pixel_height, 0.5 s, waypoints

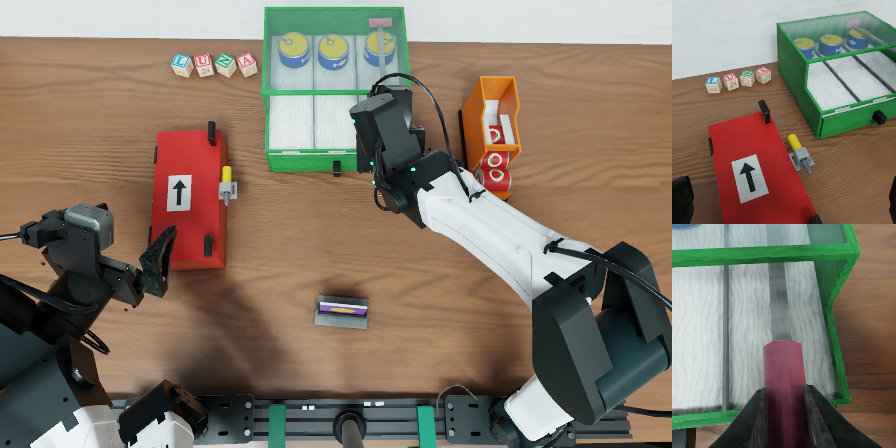R 101 643 377, 5 68 73, 100 -8 0, 19. L -239 525 175, 29 34 89, 95 -1 -31, 94. Camera 785, 2 95 32, 100 -3 0

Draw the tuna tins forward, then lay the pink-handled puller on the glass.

R388139129503500497481 L135224260
